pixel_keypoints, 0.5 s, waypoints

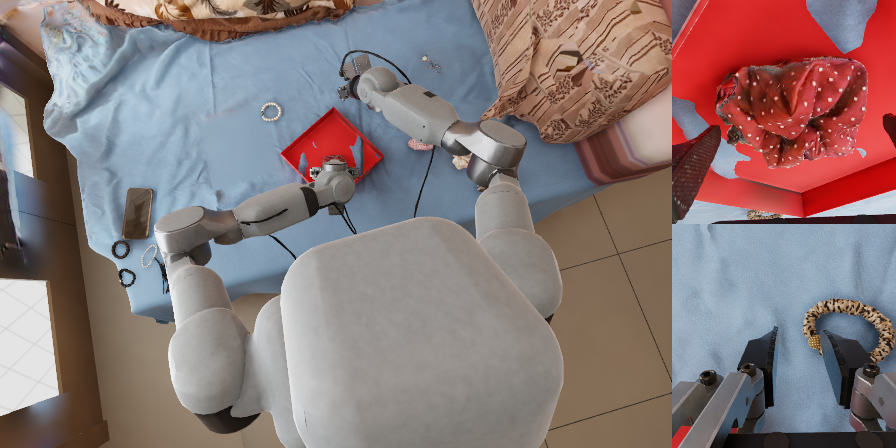R 28 -439 1207, -23 -28 93, 90 -41 10, 30. L -5 -177 1161, 0 -32 95, -100 0 0, 97. Camera 1137, 0 -19 -98

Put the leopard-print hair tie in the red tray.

R518300524506305524511301521 L479399458465390462497389462
